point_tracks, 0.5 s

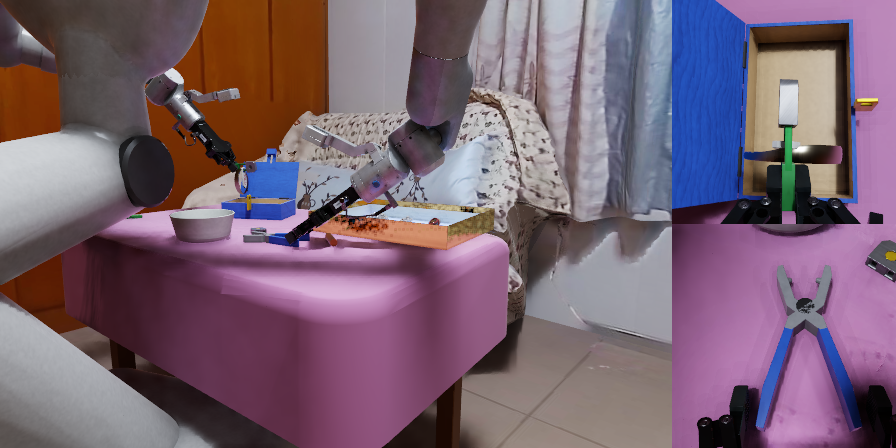R -63 13 831, -77 54 35, 30 -18 94, 68. L -255 -145 1146, 65 75 9, -25 33 -91, 7. Camera 180, -1 -98 -17
0: (353.2, 194.2, 0.789)
1: (292.0, 236.3, 0.789)
2: (310.0, 226.8, 0.872)
10: (201.0, 129.1, 1.135)
11: (231.3, 167.3, 1.134)
12: (236.1, 165.0, 1.158)

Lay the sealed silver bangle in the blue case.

0: (352.9, 190.0, 0.787)
1: (291.3, 232.3, 0.786)
2: (309.6, 223.3, 0.870)
10: (201.1, 130.8, 1.142)
11: (231.7, 168.5, 1.145)
12: (235.3, 166.8, 1.163)
